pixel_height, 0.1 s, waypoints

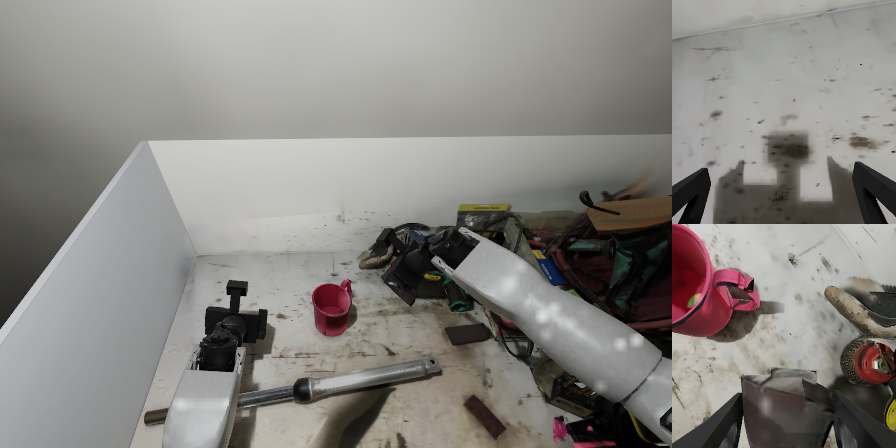R 149 661 512, -41 84 35, 55 -9 83, 54. L -226 728 439, -7 61 79, 99 13 -1, 89. Base. Camera 836, 1 69 72, 100 -1 0

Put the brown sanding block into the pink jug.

R380273194509514514489 L242313109500500500499 B500500500
